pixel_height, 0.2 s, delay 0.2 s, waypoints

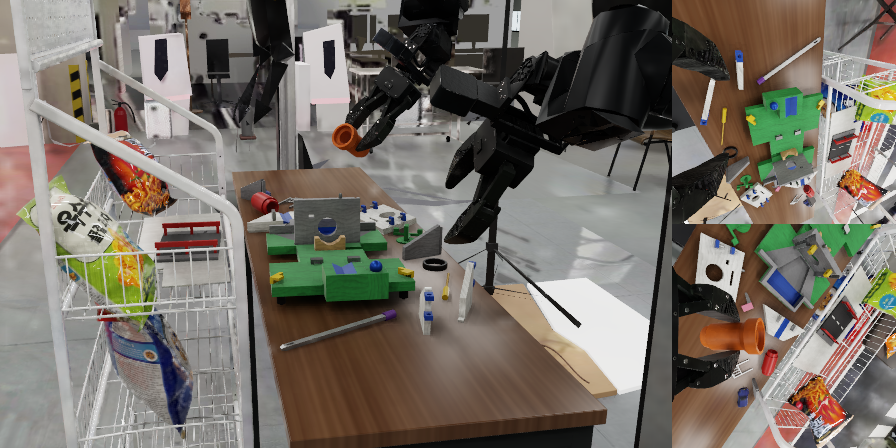R 36 261 1458, -64 77 -9, -56 -38 73, 40. L 146 275 945, -42 77 49, 10 -49 86, 92. Camera 438, 0 29 96, 100 0 0

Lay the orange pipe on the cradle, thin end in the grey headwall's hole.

R349145181510483486480 L443219162499499500500
